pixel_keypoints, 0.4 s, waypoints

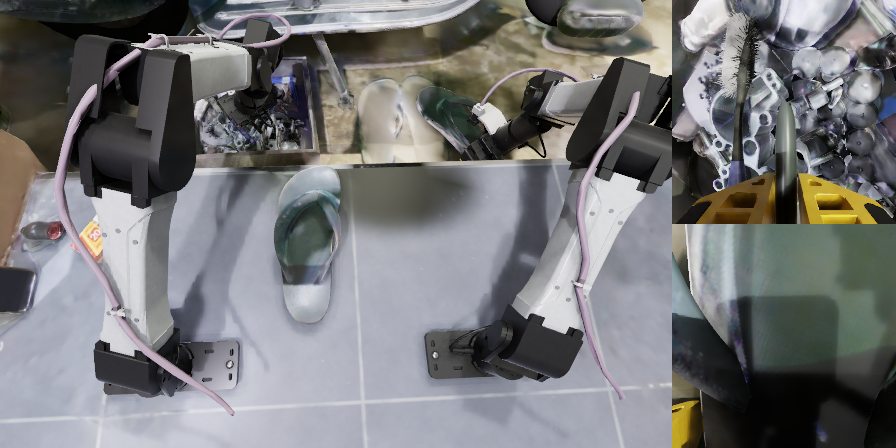R 374 -186 818, -18 11 98, 81 -55 21, 94. L -207 -250 717, -37 -5 93, 75 -60 27, 10. Camera 719, 2 -30 -95

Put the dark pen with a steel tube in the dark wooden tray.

L411299505408319500401327505
